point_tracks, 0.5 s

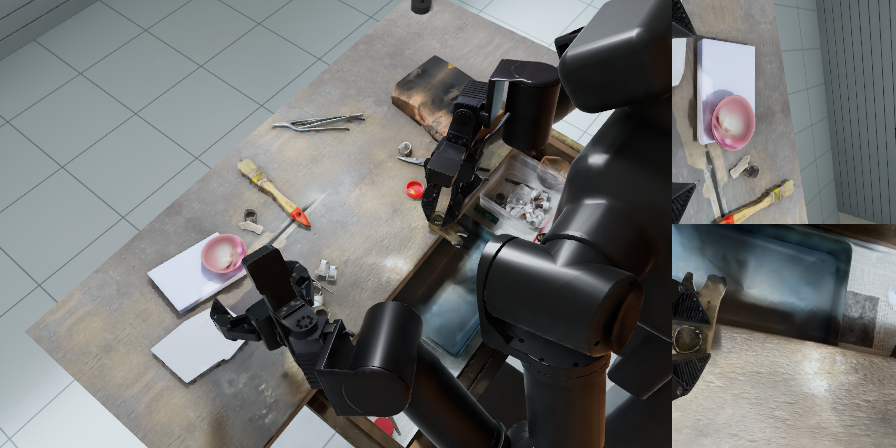R 195 -14 1200, -11 72 69, -89 -38 25, 22. L -142 93 997, -48 -26 84, 81 -50 31, 103. Camera 1026, 0 -55 -83
0: (454.0, 167.0, 1.117)
1: (449.2, 220.6, 1.195)
2: (428.5, 212.2, 1.205)
10: (276.5, 311.7, 0.897)
11: (278.4, 262.8, 1.016)
12: (211.7, 304.0, 0.978)

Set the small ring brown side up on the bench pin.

0: (454.0, 167.0, 1.117)
1: (446.7, 219.5, 1.196)
2: (431.0, 213.2, 1.204)
10: (279.4, 282.9, 0.934)
11: (277.8, 235.6, 1.050)
12: (215.1, 277.6, 1.012)
